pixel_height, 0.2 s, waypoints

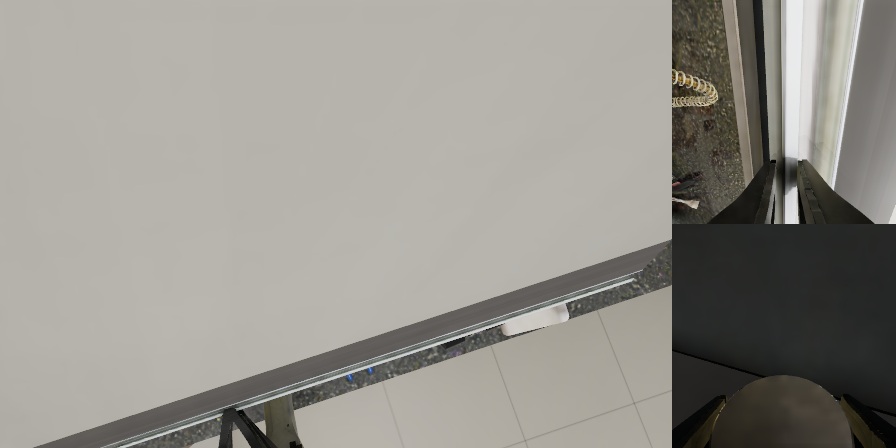R -17 596 342, -65 -2 76, 76 -2 65, 57. L -117 631 -113, -31 -7 95, 2 -100 -7, 10. Camera 1226, 0 98 18, 100 0 0

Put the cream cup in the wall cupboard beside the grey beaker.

R329049591483505492476 L233419599502501501490
